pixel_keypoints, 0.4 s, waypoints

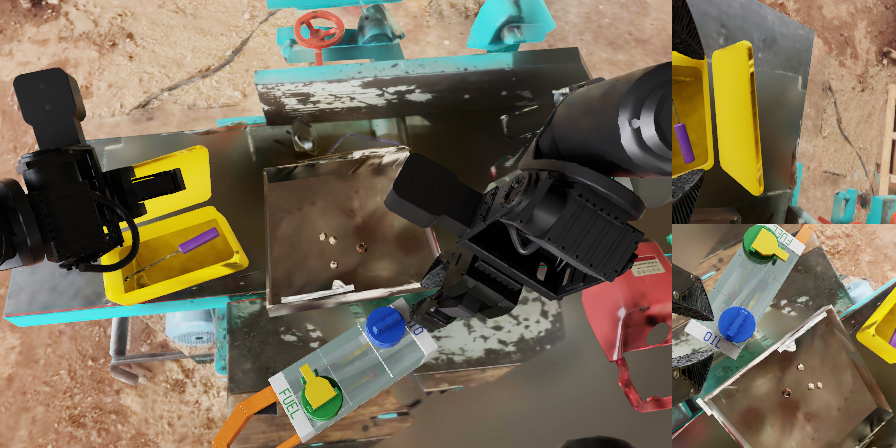R 105 87 603, -28 34 90, 44 -78 43, 29. L -275 -45 675, -17 -14 98, 96 -26 13, 94. Camera 757, 0 -48 -88

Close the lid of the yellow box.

R640571500579638498596581501 L270430507334406507246445501
